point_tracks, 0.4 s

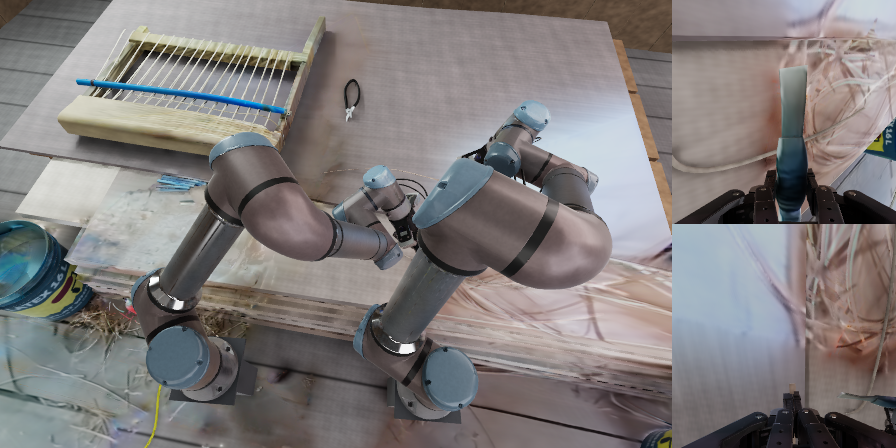R 393 -117 1083, -18 42 89, -26 85 -46, 2. L 270 83 1101, 53 68 51, 68 2 -73, 31. Camera 1107, 1 -47 -88
0: (487.9, 162.8, 0.976)
1: (466.1, 182.6, 1.088)
2: (465.4, 188.5, 1.078)
10: (407.2, 224.4, 1.040)
11: (431.0, 251.5, 1.083)
12: (416.7, 250.2, 1.120)

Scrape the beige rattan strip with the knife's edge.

0: (495.1, 196.6, 1.072)
1: (476.3, 212.7, 1.183)
2: (475.9, 217.8, 1.174)
10: (425.6, 214.8, 1.067)
11: (442.6, 243.3, 1.117)
12: (436.9, 243.0, 1.131)
